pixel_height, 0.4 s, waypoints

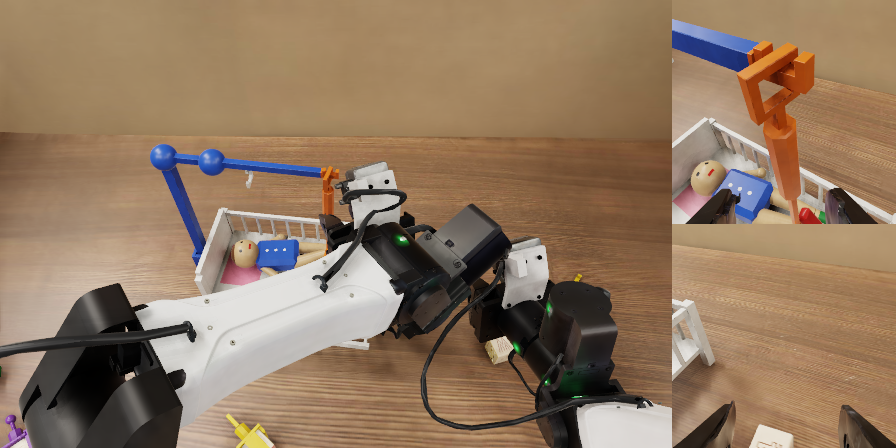R 180 582 356, -28 31 91, 96 3 28, 45. L -11 479 375, -45 31 84, 89 10 44, 35. Camera 703, -3 80 61, 100 4 0

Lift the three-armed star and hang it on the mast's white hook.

R523292096497558499501 L341217225500500500501
